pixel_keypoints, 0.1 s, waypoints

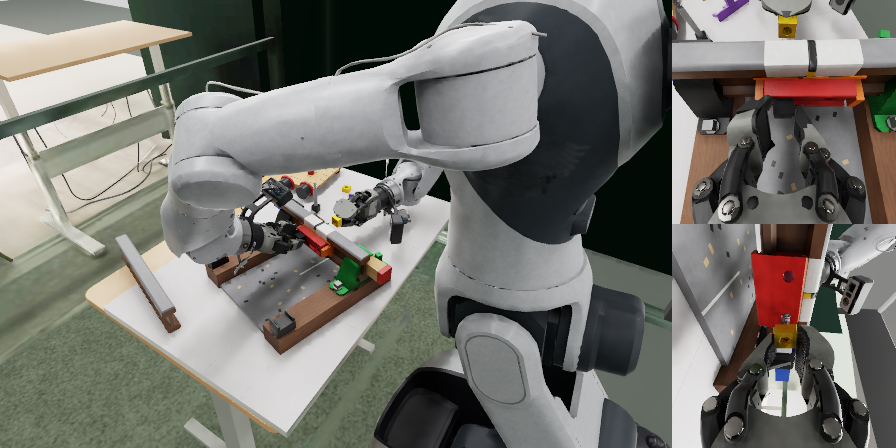R 9 -11 1029, -76 40 -51, 2 -77 -64, 21. L -91 36 963, 65 7 76, 66 45 -60, 20. Camera 698, 0 -80 -60

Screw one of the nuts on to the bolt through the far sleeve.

R536467503502499494502489507 L417521500462527506457521493
